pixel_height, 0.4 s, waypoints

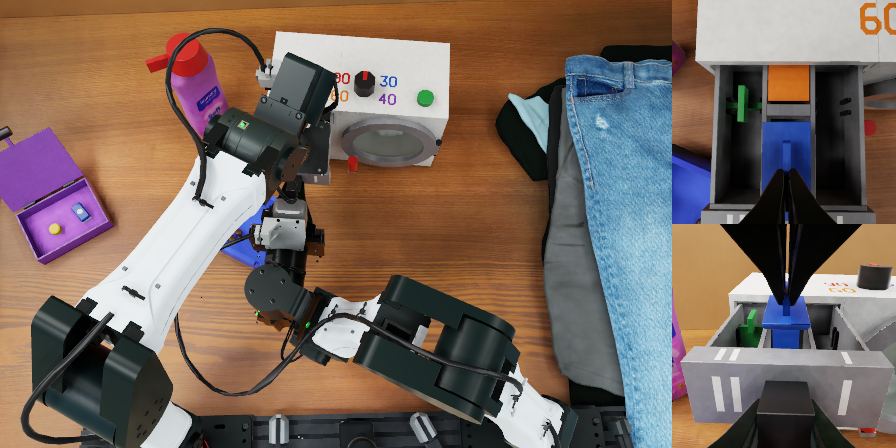R -60 754 313, 9 1 100, 100 0 -9, 20. L -57 704 362, 4 86 50, 100 0 -7, 3. Camera 894, 0 95 33, 100 0 0

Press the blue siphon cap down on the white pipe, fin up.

R294189139500500500480 L298148168494501502497
